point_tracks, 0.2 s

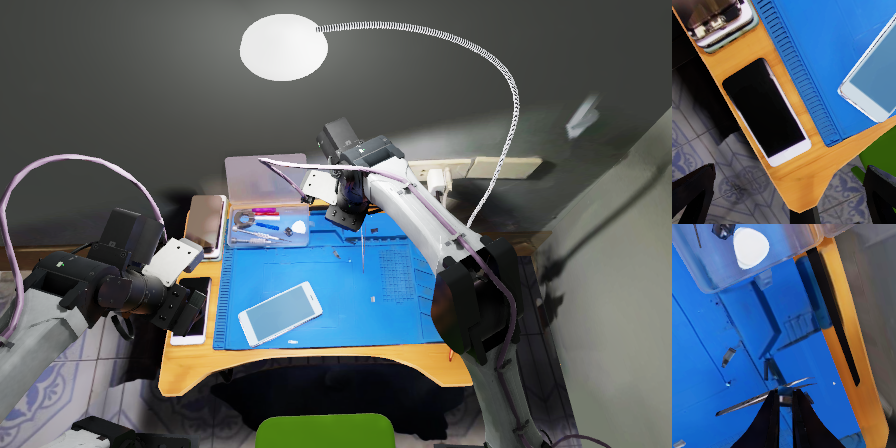R 17 -17 848, -13 30 94, 37 -87 33, 7. L -268 127 719, 11 26 96, 89 40 -21, 89. Camera 834, 0 -47 -88
0: (355.1, 193.1, 0.735)
1: (342.1, 221.3, 0.844)
2: (347.1, 209.6, 0.852)
10: (136.3, 292.5, 0.604)
11: (203.1, 314.1, 0.707)
12: (150.6, 285.9, 0.730)

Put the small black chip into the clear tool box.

0: (315.5, 192.2, 0.745)
1: (296.9, 207.3, 0.855)
2: (303.7, 199.1, 0.862)
10: (136.6, 292.7, 0.604)
11: (203.6, 314.4, 0.707)
12: (150.6, 285.8, 0.731)
